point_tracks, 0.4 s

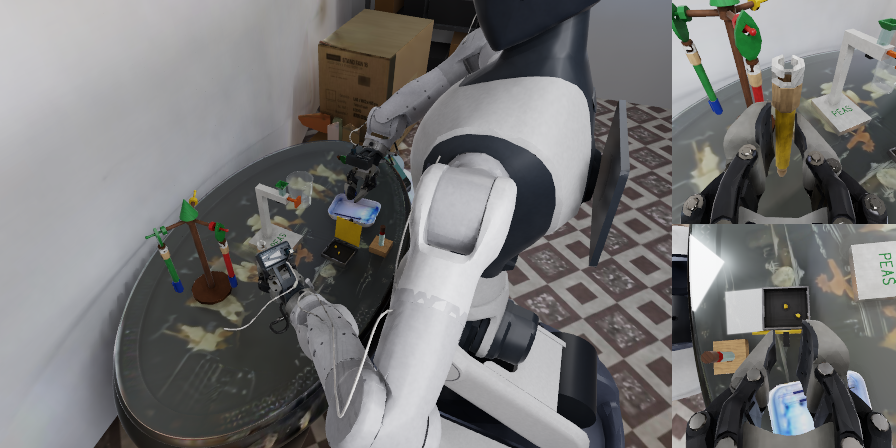R 49 -72 1225, -41 91 -3, -84 -36 40, 17. L -163 83 958, -60 -53 60, 80 -41 44, 16. Camera 958, 0 -72 -69
0: (369.7, 161.6, 1.229)
1: (358.4, 201.2, 1.217)
2: (347.6, 196.9, 1.232)
10: (292.7, 293.7, 0.886)
11: (270.9, 257.2, 0.966)
12: (257.2, 264.3, 0.950)

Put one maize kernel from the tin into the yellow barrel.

0: (360.1, 162.3, 1.170)
1: (352.9, 205.1, 1.192)
2: (342.0, 200.8, 1.206)
10: (292.7, 293.7, 0.886)
11: (267.9, 258.8, 0.962)
12: (260.2, 262.7, 0.953)
